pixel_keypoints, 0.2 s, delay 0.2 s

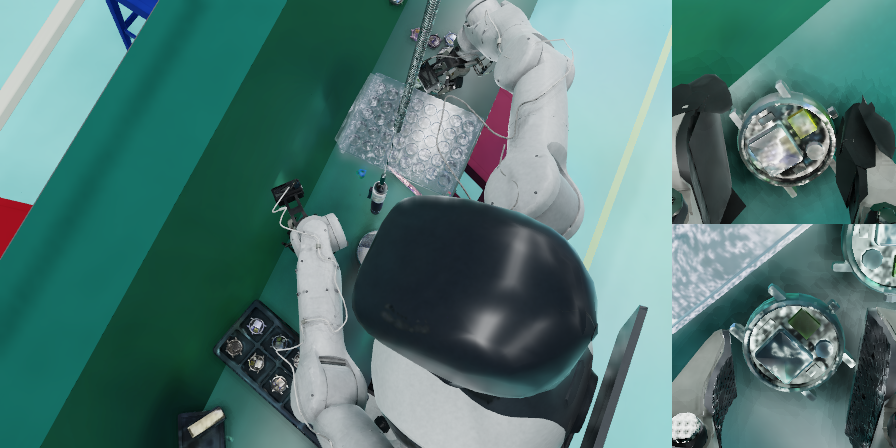R 264 -364 1478, -33 37 87, -45 -87 20, 43. L -73 1 1393, -16 -13 98, 91 -41 9, 37. Camera 1372, 0 -23 -97

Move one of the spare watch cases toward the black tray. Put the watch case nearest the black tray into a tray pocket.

R624242474604299477595277475 L476509473478494475461504475
